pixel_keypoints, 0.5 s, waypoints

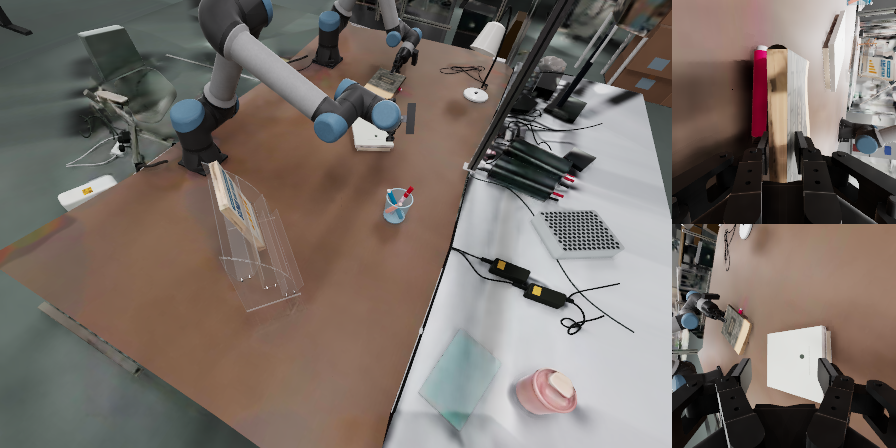R 201 -366 1084, 23 -26 94, -1 96 27, 59. L 315 -840 1689, -50 85 -16, -15 -27 -95, 21. Camera 856, 7 -61 -79

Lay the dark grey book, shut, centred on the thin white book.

R554345500556331500555365500 L567244486557266492557270481
